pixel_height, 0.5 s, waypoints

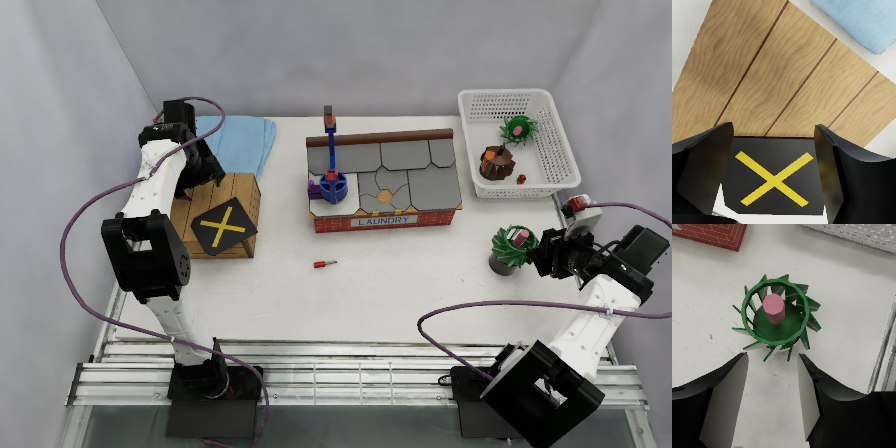R 400 788 394, -27 53 81, 95 3 30, 42. L -355 806 583, -24 90 36, 84 0 55, 69. Camera 958, -3 86 51, 100 4 0

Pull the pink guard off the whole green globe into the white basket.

R540247177503498501501 L200188153500500500501
